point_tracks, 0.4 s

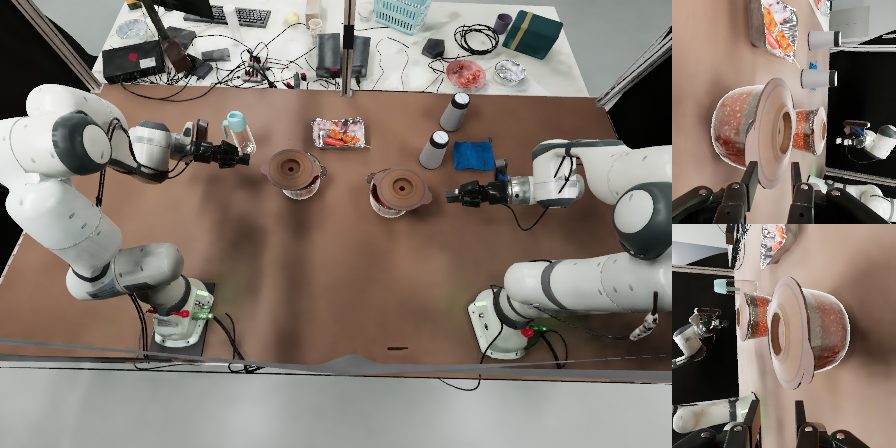R 381 -90 1064, -91 5 41, 39 43 81, 31. L -318 -228 1129, 93 11 34, 36 -39 -85, 31. Camera 1110, 1 -42 -91
0: (490.6, 193.6, 1.014)
1: (449.8, 193.0, 1.043)
2: (451.4, 200.7, 1.084)
10: (209.7, 153.0, 1.087)
11: (246.9, 155.1, 1.107)
12: (245.2, 163.3, 1.150)

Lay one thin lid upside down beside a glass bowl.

0: (478.9, 202.1, 1.109)
1: (445.2, 195.4, 1.099)
2: (441.6, 202.6, 1.146)
10: (220.8, 170.1, 1.167)
11: (252.9, 164.5, 1.154)
12: (255.5, 172.5, 1.201)
